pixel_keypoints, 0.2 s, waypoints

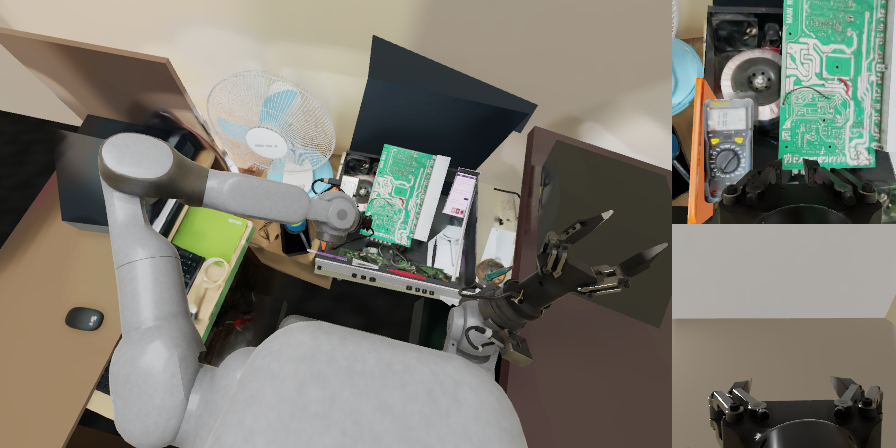R 382 9 435, 42 -63 -65, 88 46 12, 88. L 77 -4 973, 28 5 96, 94 20 -29, 22. Camera 1028, 0 -37 -93

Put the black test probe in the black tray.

R718584500 L529504493544509493533506492
